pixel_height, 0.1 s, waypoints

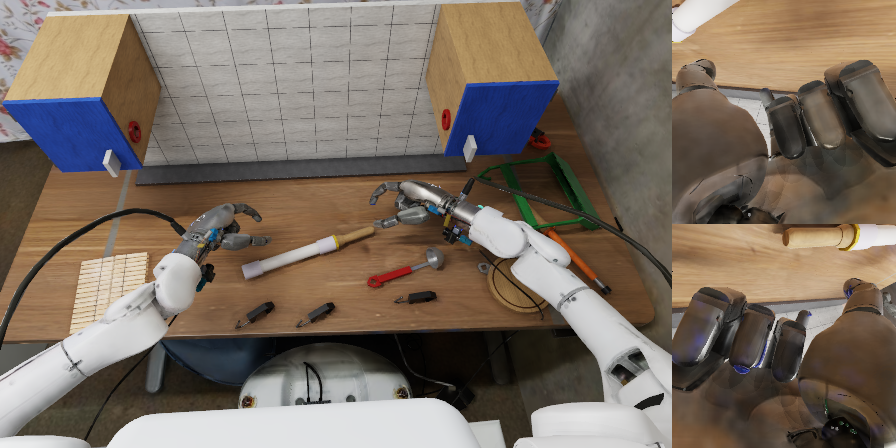R 93 803 518, -75 66 -10, 9 -5 -99, 46, tips -49 -138 242, -47 -194 242, -19 -147 138, 2 -150 134, 22 -156 126. L -165 802 472, 55 82 14, -47 17 86, 52, tips -76 138 227, -78 202 228, -35 155 128, -17 158 123, 1 165 116. Camera 903, 0 85 52, 100 0 0

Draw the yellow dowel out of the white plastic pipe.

R370220089507487478499 L272240088496508524502t500500500
